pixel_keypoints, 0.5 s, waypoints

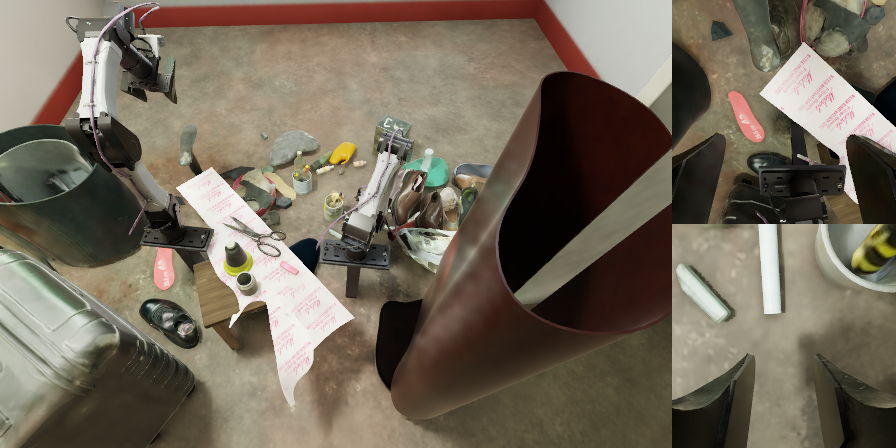R 97 16 1387, -24 -10 97, 96 -17 22, 40. L -507 -363 1014, 6 9 99, 99 10 -7, 87. Camera 1264, 0 -55 -84

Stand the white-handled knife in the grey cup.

R530513526515510525527506523 L298280500342313500307309500
